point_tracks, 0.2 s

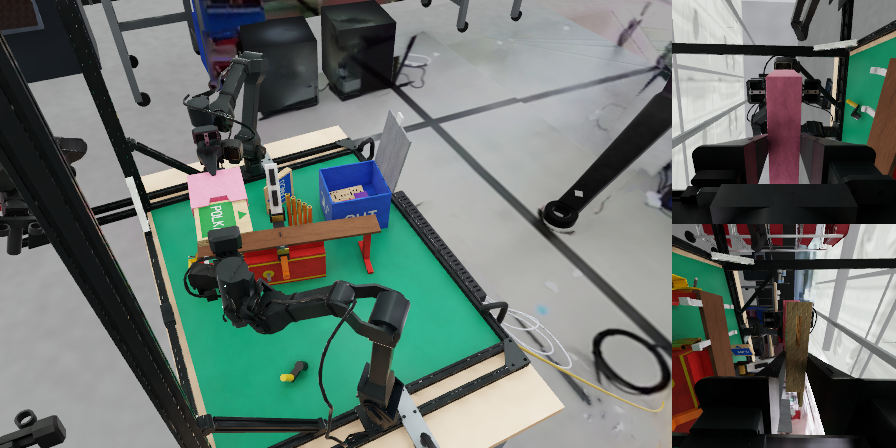R -240 27 1040, -29 -71 64, 4 -68 -73, 20. L -298 -113 1167, 29 71 -64, -3 68 74, 28. Camera 1052, 0 -70 -71
0: (234.0, 279.6, 0.963)
1: (226.9, 242.3, 1.054)
2: (224.4, 230.2, 1.025)
10: (208.0, 147.6, 1.244)
11: (215.3, 184.9, 1.185)
12: (212.2, 170.0, 1.149)

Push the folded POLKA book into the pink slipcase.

0: (233.4, 276.8, 0.967)
1: (225.8, 236.9, 1.051)
2: (224.5, 230.8, 1.037)
10: (208.0, 147.6, 1.244)
11: (214.4, 180.6, 1.174)
12: (213.1, 174.5, 1.159)
